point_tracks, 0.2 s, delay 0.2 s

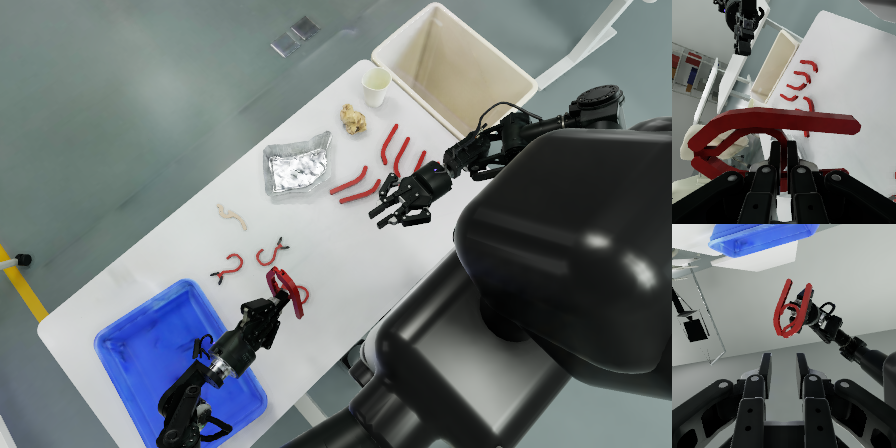R 87 -12 861, -82 55 -12, 54 71 -45, 25. L -106 148 828, 57 -61 55, 15 74 66, 8. Camera 1121, 0 -26 -96
0: (425.0, 186.5, 0.876)
1: (371.9, 210.6, 0.871)
2: (384.9, 226.2, 0.851)
10: (240.2, 345.8, 0.762)
11: (283.9, 303.2, 0.837)
12: (280.6, 294.5, 0.819)

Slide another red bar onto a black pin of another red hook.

0: (435.1, 179.4, 0.894)
1: (383.6, 205.4, 0.906)
2: (396.0, 220.6, 0.887)
10: (228.5, 364.6, 0.765)
11: (268.0, 320.1, 0.850)
12: (265.2, 313.4, 0.839)
